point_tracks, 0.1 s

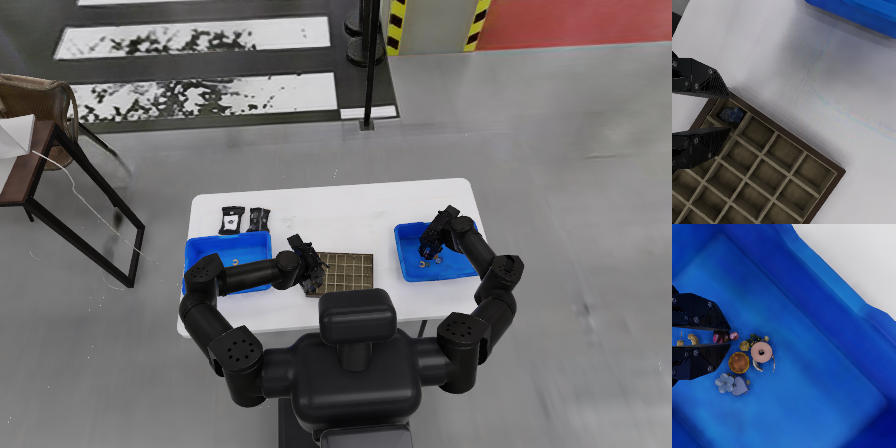R 349 120 1567, 0 49 87, 79 53 -30, 14. L -86 230 1472, 0 50 87, 86 -44 26, 32. Camera 1437, 0 -50 -87
0: (432.2, 240.8, 1.462)
1: (422.1, 252.4, 1.572)
2: (429.7, 257.3, 1.562)
10: (310.9, 274.1, 1.368)
11: (318.6, 283.6, 1.479)
12: (306.3, 290.4, 1.465)

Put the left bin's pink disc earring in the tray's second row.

0: (432.5, 240.6, 1.459)
1: (423.1, 252.7, 1.568)
2: (429.2, 256.7, 1.559)
10: (306.4, 270.1, 1.346)
11: (314.9, 279.8, 1.457)
12: (302.0, 286.9, 1.443)
